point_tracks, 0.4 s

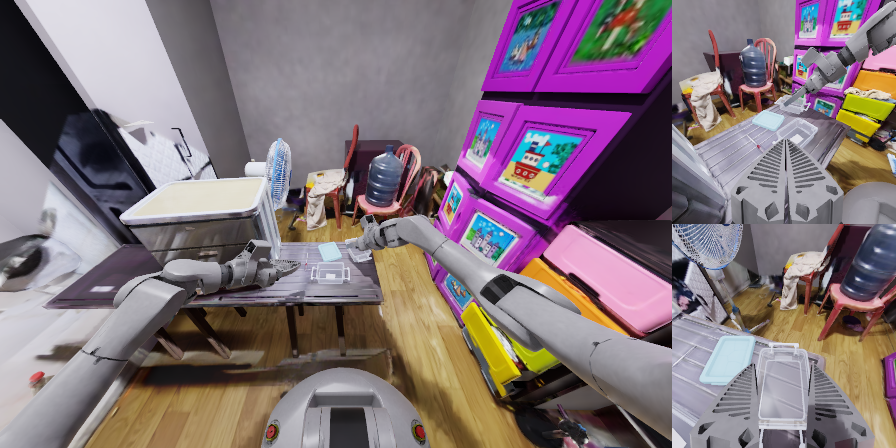R 101 97 895, -24 21 95, 94 -19 28, 91. L -140 149 681, 60 7 80, 71 41 -57, 0. Base. Camera 658, 0 -81 -58
0: (367.1, 241.1, 0.781)
1: (346.4, 247.0, 0.879)
2: (367.5, 241.8, 0.910)
10: (268.1, 269.0, 0.586)
11: (299.1, 266.6, 0.676)
12: (295.8, 263.6, 0.687)
base: (0.000, 0.000, 0.000)

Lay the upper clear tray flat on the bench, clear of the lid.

0: (367.2, 241.6, 0.784)
1: (347.8, 247.1, 0.883)
2: (366.4, 242.5, 0.911)
10: (268.0, 269.1, 0.586)
11: (299.0, 266.6, 0.676)
12: (295.8, 263.7, 0.687)
